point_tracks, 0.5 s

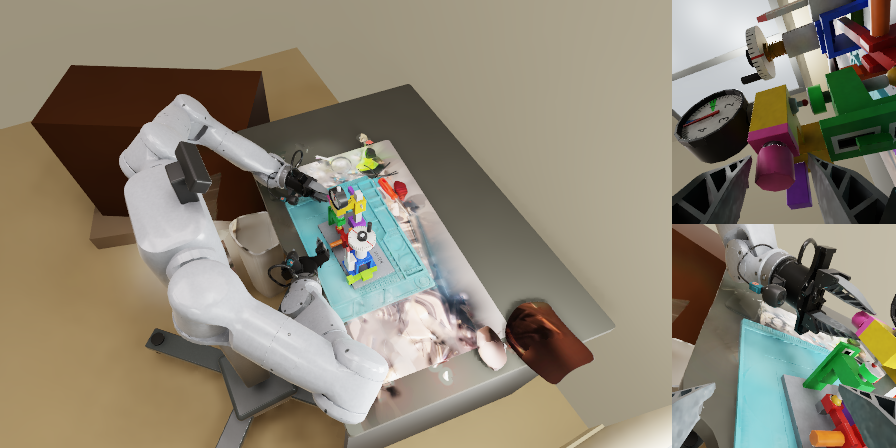R -87 63 1198, -3 -60 80, 86 -43 -29, 81. L -12 -87 1260, 81 36 -46, 30 42 86, 37. Camera 1118, 0 -57 -82
0: (304.7, 274.8, 1.101)
1: (291.3, 253.1, 1.212)
2: (320.7, 238.4, 1.183)
10: (301.7, 182.7, 1.316)
11: (335.0, 199.8, 1.285)
12: (329.1, 190.7, 1.236)

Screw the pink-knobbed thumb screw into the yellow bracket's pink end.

0: (304.7, 274.8, 1.101)
1: (291.2, 253.2, 1.212)
2: (321.0, 238.4, 1.183)
10: (300.4, 177.4, 1.295)
11: (332.1, 200.7, 1.282)
12: (332.5, 188.2, 1.235)
